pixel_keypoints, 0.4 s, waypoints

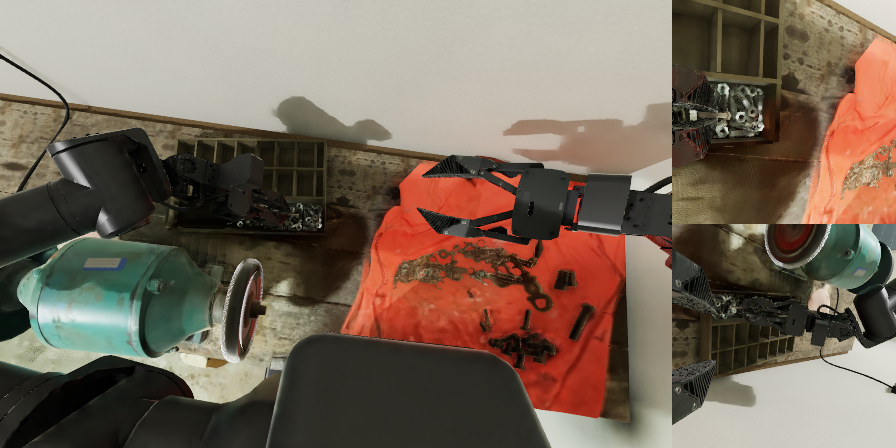R 126 -44 453, -81 -16 56, 15 -99 -7, 44. L -109 -23 691, 59 22 78, -2 97 -26, 6. Camera 727, 0 -20 -98

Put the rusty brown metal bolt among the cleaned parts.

R683470501584489501592418500 L405460499450496497450471502
